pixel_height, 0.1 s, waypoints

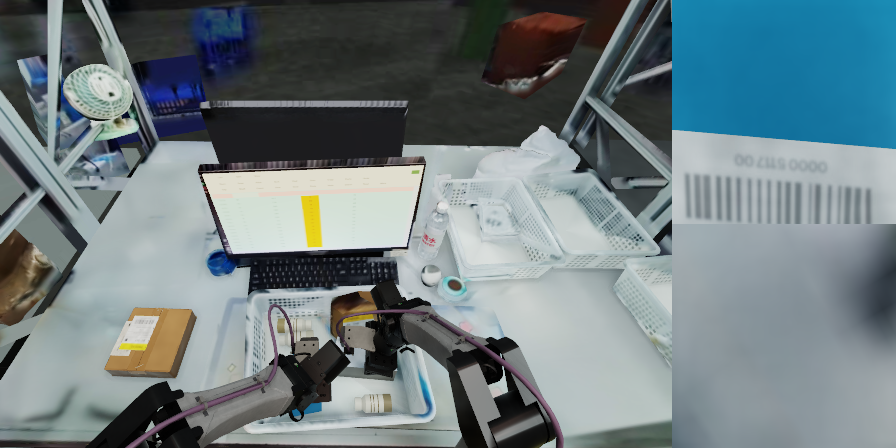R 80 827 323, -32 95 2, 8 1 100, 65. L -69 829 264, -3 93 36, 100 2 4, 61. Camera 880, 0 73 68, 100 0 0

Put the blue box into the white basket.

R368357053499500501494 L307382054500500499494
